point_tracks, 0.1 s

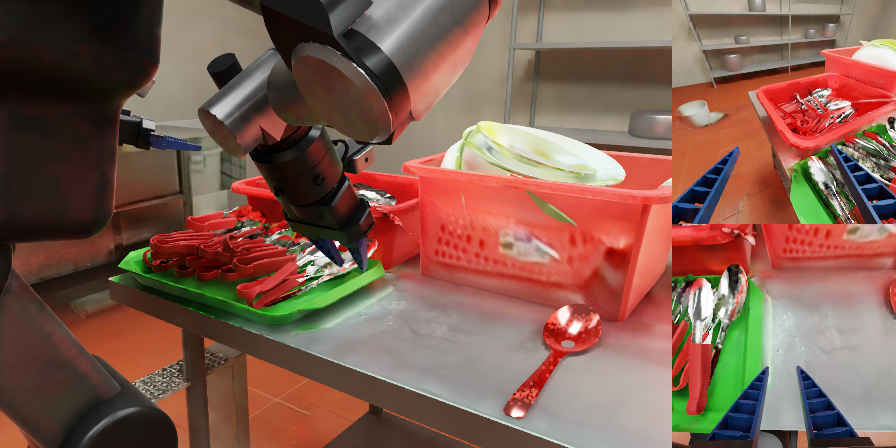R 18 52 796, 34 65 68, 82 16 -56, 32. L -290 -154 1154, 85 13 51, 48 22 -85, 101. Camera 352, 0 -97 -26
0: (317.6, 203.1, 0.714)
1: (333.9, 259.3, 0.810)
2: (366.0, 267.0, 0.781)
10: (123.3, 132.2, 1.092)
11: (195.6, 148.4, 1.102)
12: (179.2, 141.8, 1.205)

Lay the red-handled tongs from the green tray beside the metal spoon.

0: (308.5, 197.9, 0.727)
1: (325.1, 255.2, 0.822)
2: (356.4, 262.5, 0.793)
